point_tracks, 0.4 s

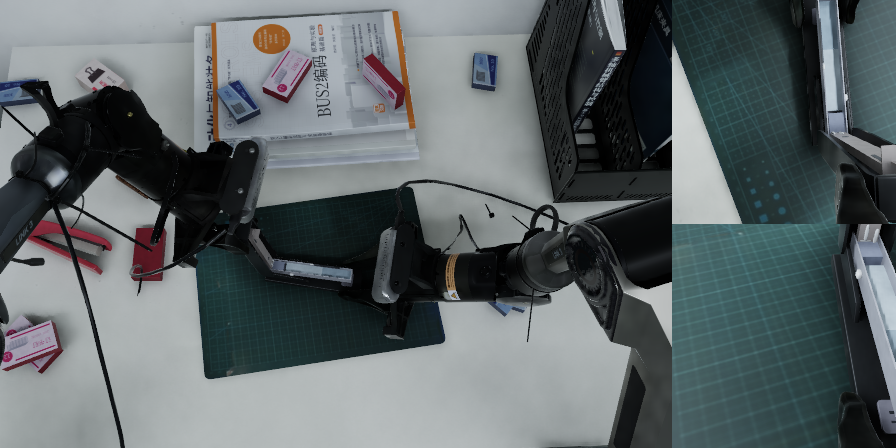R 20 71 878, -83 7 55, 17 -91 37, 34. L -107 10 789, 47 43 77, -22 90 -38, 29. Camera 854, 0 -38 -93
0: (438.5, 276.9, 0.812)
1: (348.7, 299.9, 0.868)
2: (355.5, 260.1, 0.888)
10: (173.5, 182.5, 0.697)
11: (236.3, 252.8, 0.780)
12: (247.7, 214.0, 0.798)

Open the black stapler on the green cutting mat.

0: (438.5, 276.8, 0.812)
1: (349.4, 295.9, 0.870)
2: (354.9, 263.7, 0.887)
10: (158.0, 182.8, 0.704)
11: (221.8, 249.9, 0.789)
12: (231.5, 213.5, 0.806)
